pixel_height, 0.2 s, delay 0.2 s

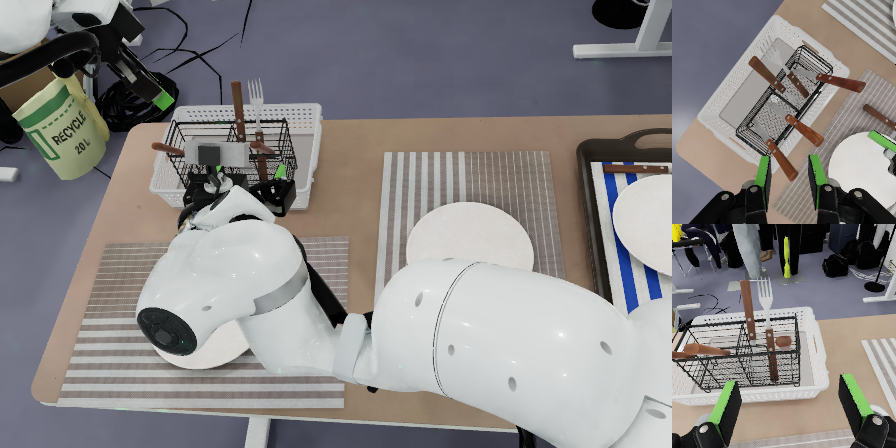R -204 671 576, 9 37 92, 99 1 -10, 87. L -334 582 667, 26 95 16, 55 -1 -83, 40. Camera 867, -9 82 57, 99 12 0

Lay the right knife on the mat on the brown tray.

R253165189500500500452 L157092285500500500501
